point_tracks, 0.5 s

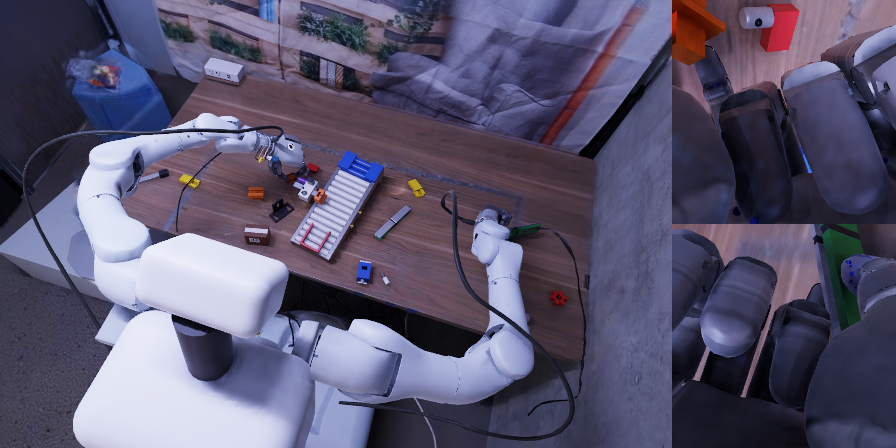R 505 24 1345, 87 16 47, 23 71 -66, 12, tips -45 -154 235, -44 -174 237, -19 -135 144, 4 -133 146, 21 -137 140. L -141 -149 1442, -16 27 95, 88 -40 26, 15, tips -77 154 214, -78 179 215, -35 142 113, -14 142 110, 7 145 107. Camera 1221, 0 -51 -86
0: (476.8, 226.0, 1.288)
1: (503.4, 228.3, 1.355)
2: (508.5, 236.1, 1.334)
3: (-0.045, -0.154, 0.235)
4: (-0.044, -0.174, 0.237)
5: (-0.019, -0.135, 0.144)
6: (0.004, -0.133, 0.146)
7: (0.021, -0.137, 0.140)
10: (294.2, 162.2, 1.328)
11: (296.6, 175.2, 1.447)
12: (286.6, 179.3, 1.438)
13: (-0.077, 0.154, 0.214)
14: (-0.078, 0.179, 0.215)
15: (-0.035, 0.142, 0.113)
16: (-0.014, 0.142, 0.110)
17: (0.007, 0.145, 0.107)

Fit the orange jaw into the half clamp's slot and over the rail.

0: (464.9, 226.2, 1.283)
1: (492.1, 227.9, 1.350)
2: (495.6, 232.7, 1.337)
10: (294.3, 152.9, 1.303)
11: (294.6, 167.7, 1.420)
12: (288.8, 170.1, 1.414)
15: (-0.035, 0.142, 0.114)
